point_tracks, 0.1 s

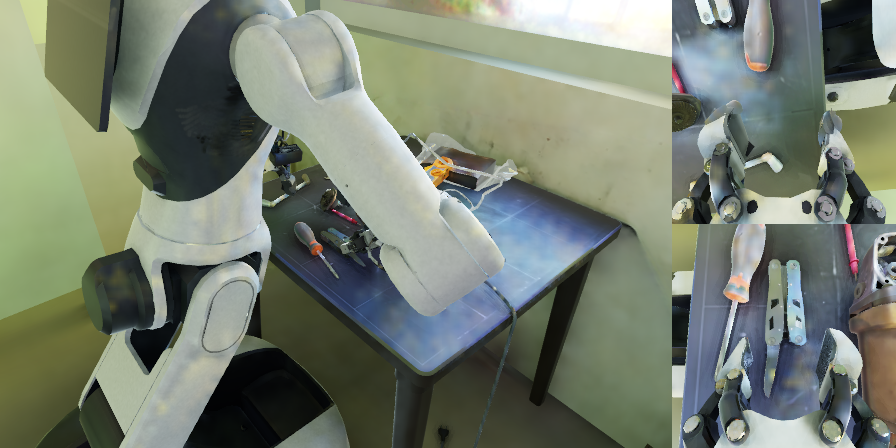R 44 43 1046, -49 22 85, 77 -35 53, 70. L -148 -64 1131, 24 96 16, -85 29 -44, 72. Camera 649, 0 -84 -55
0: (386.8, 232.2, 0.945)
1: (340.4, 250.7, 1.022)
2: (370.4, 235.6, 1.070)
10: (261.9, 149.0, 1.112)
11: (257.4, 202.8, 1.111)
12: (292.0, 192.8, 1.152)

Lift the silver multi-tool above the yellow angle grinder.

0: (382.9, 233.0, 0.956)
1: (337.4, 251.4, 1.034)
2: (366.9, 236.3, 1.082)
10: (261.9, 149.0, 1.112)
11: (257.5, 202.7, 1.111)
12: (291.9, 192.8, 1.151)
